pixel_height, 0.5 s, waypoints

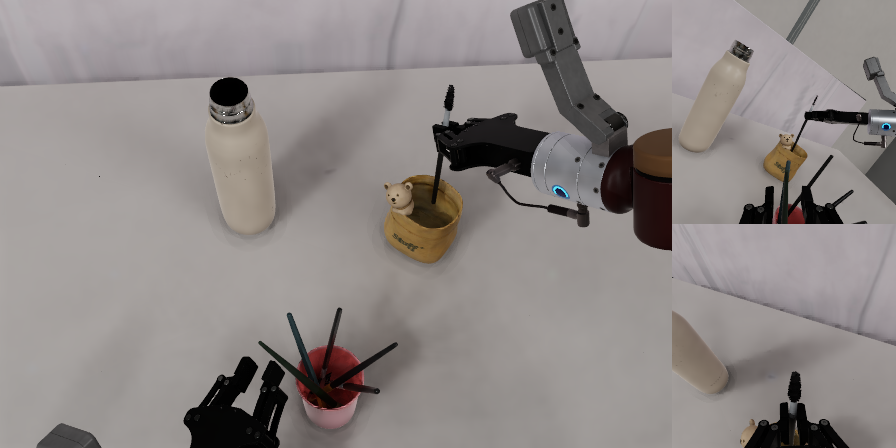R 111 629 509, -59 51 63, 79 19 58, 6. L -67 650 255, 39 0 92, 80 -49 -34, 24. Camera 782, 0 85 53, 100 0 0

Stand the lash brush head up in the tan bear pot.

R437171105499500500494 L270348133500500500497
